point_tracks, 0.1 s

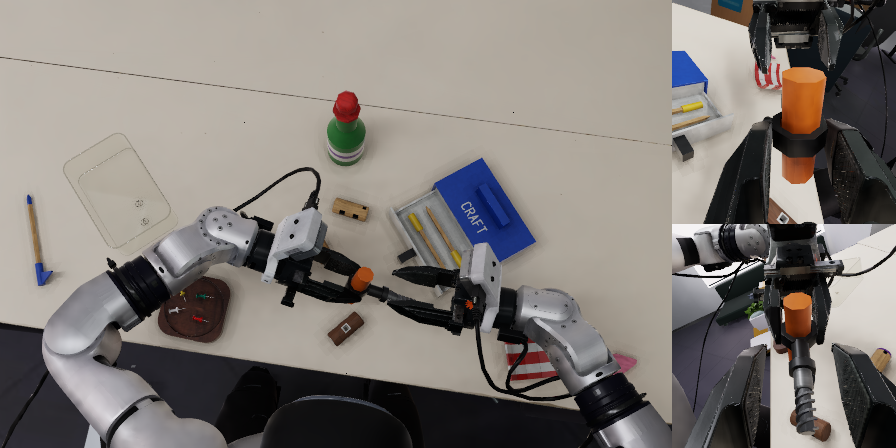R 75 77 811, -97 -17 14, 23 -77 59, 38. L 24 74 829, 93 35 14, -22 80 -56, 28. Camera 970, 0 -25 -97
0: (503.2, 308.9, 0.794)
1: (395.7, 310.2, 0.794)
2: (404.2, 269.1, 0.828)
10: (261.8, 250.9, 0.813)
11: (351.8, 302.6, 0.816)
12: (359.9, 268.8, 0.843)

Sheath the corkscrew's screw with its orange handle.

0: (505.9, 306.0, 0.787)
1: (397.3, 308.0, 0.787)
2: (406.1, 265.1, 0.821)
10: (263.5, 250.4, 0.811)
11: (355.8, 293.1, 0.822)
12: (359.3, 279.0, 0.833)
